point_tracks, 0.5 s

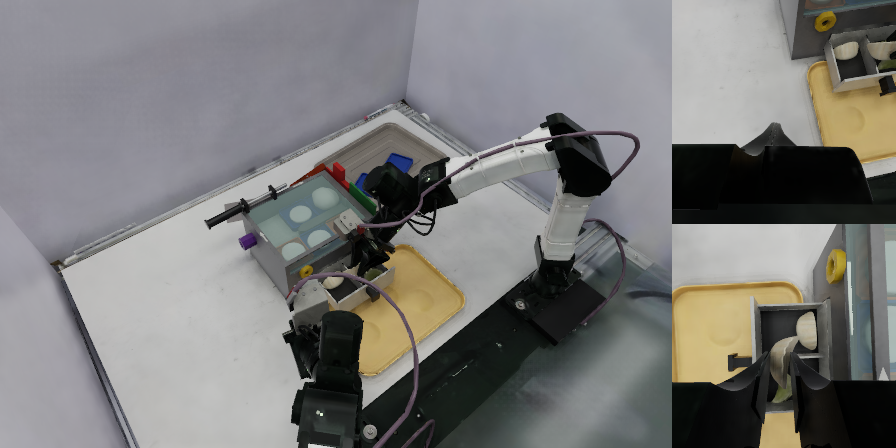R 47 92 955, -64 73 23, -56 -65 52, 21. L -55 208 794, -37 -27 89, 90 -33 28, 0. Camera 903, 0 -65 -76
0: (395.2, 225.7, 0.928)
1: (363.4, 273.4, 0.945)
2: (352.3, 260.1, 0.966)
10: (329.5, 379.1, 0.688)
11: (310.4, 337.8, 0.797)
12: (300.1, 342.4, 0.792)

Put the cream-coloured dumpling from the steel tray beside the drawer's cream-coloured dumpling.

0: (383.2, 232.9, 0.926)
1: (351.0, 279.3, 0.946)
2: (342.1, 267.8, 0.965)
10: (329.7, 379.2, 0.688)
11: (310.4, 337.8, 0.797)
12: (300.1, 342.3, 0.792)
